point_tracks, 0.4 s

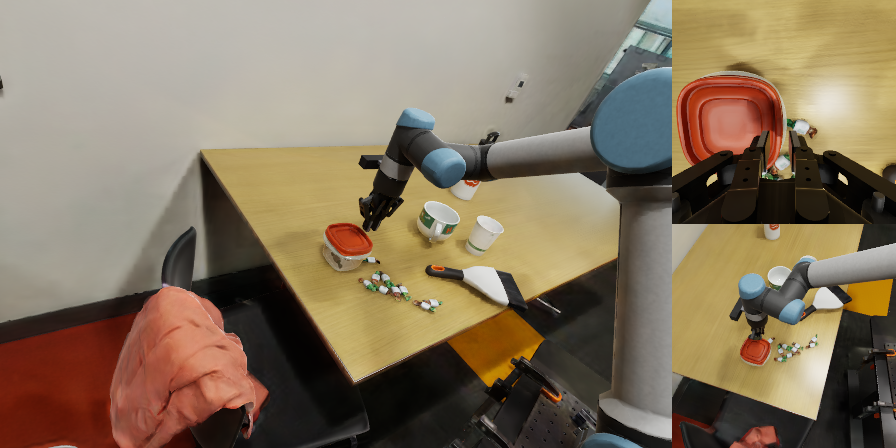R 91 -1 1015, -29 78 56, 81 -10 57, 19. Camera 661, 29 -78 -56
0: (388.9, 184.6, 0.949)
1: (365.8, 224.5, 1.004)
2: (377.5, 222.9, 1.026)

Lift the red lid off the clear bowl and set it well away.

0: (384.4, 191.2, 0.963)
1: (362.0, 230.3, 1.019)
2: (373.6, 228.6, 1.041)
